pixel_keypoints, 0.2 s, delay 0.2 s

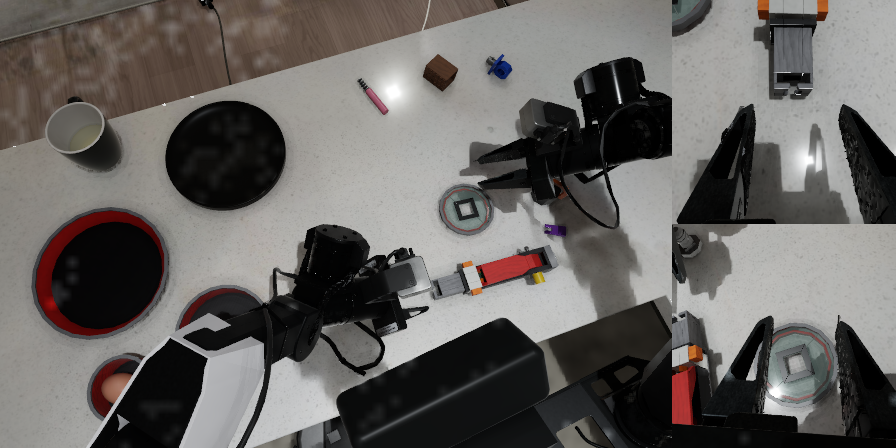R 220 -74 665, -83 18 52, 12 -87 49, 36. L 117 98 672, 79 0 62, 26 91 -32, 48. Camera 718, 0 -32 -95

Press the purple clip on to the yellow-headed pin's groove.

R792415488695466501693420494 L517612496587631497574568494
